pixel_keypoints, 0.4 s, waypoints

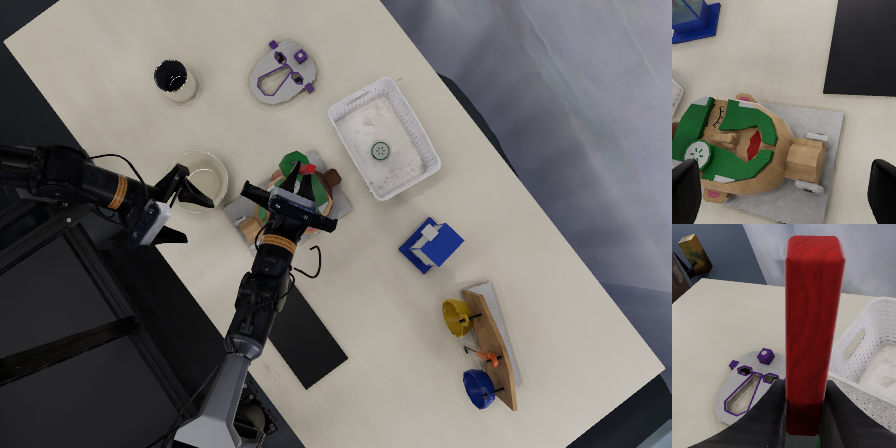R -59 -88 938, 23 -87 44, 89 37 27, 13. L -243 -7 946, 68 30 67, -62 72 31, 75. Camera 1175, 0 -4 -100

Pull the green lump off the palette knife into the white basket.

R453537492472448508480458508 L295459494347524495377462490
